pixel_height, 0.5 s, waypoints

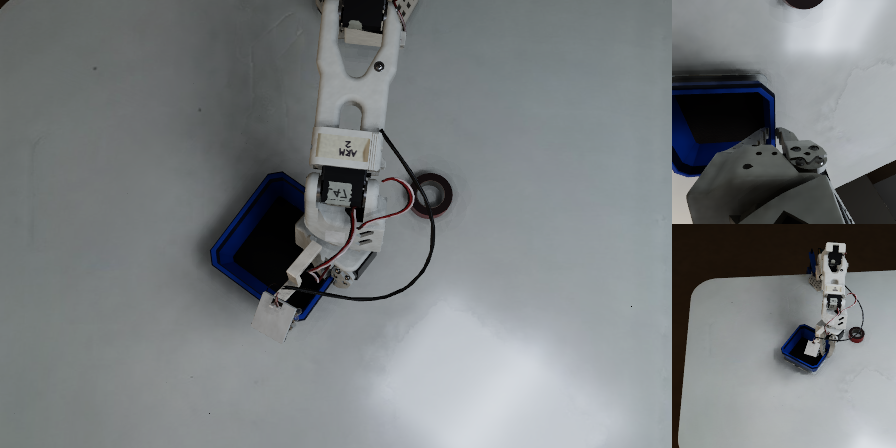R -11 641 60, -6 95 -32, 81 -14 -57, 7. Camera 688, -3 98 18, 100 3 0

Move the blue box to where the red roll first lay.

R343280084499500500493
